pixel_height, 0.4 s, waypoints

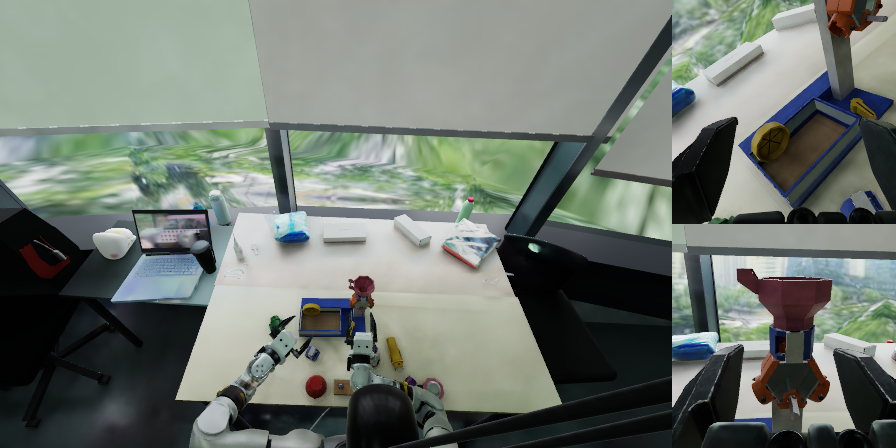R 74 798 414, 6 -18 98, 100 -1 -6, 51. L -95 842 398, 58 21 79, 72 32 -62, 69. Camera 1016, 0 71 70, 100 0 0

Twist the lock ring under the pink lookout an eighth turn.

R357311191510537499499 L288336163464484493501
